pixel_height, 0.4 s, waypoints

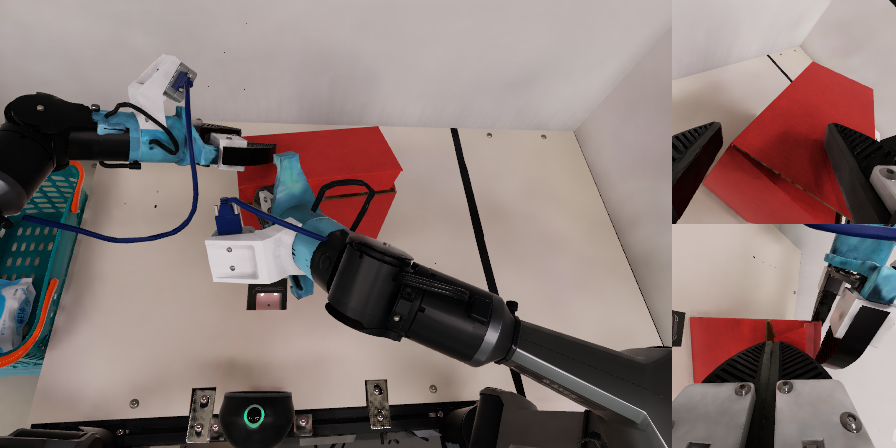R -44 452 264, -42 64 64, -16 -75 64, 0. L -75 461 372, 83 42 36, 55 -51 -66, 89. Camera 711, 9 88 47, 99 -10 0

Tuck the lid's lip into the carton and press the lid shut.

R265208257500501499500 L249144250500501500501
